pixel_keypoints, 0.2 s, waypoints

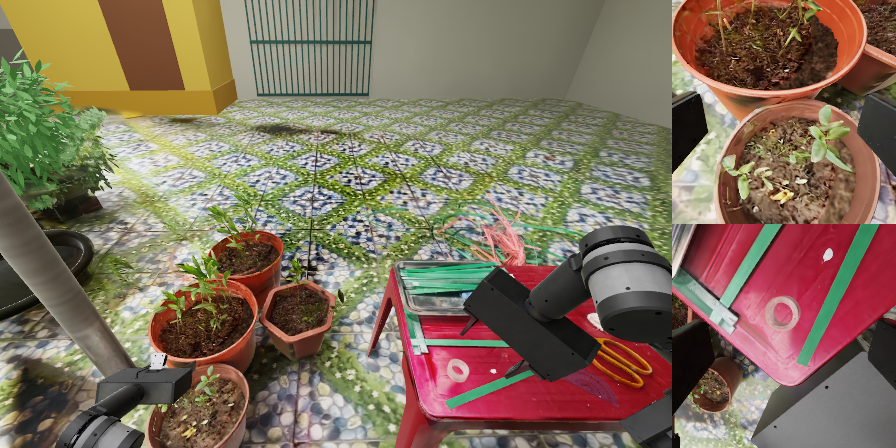R 281 230 534, -7 67 74, 62 60 -50, 86. L -420 370 754, -5 14 99, 100 2 5, 86. Base. Head 0 34. Camera 609, 0 -83 -56

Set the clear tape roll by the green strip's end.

R687645500627653500678723500 L312741500360712500318713500 B503498504
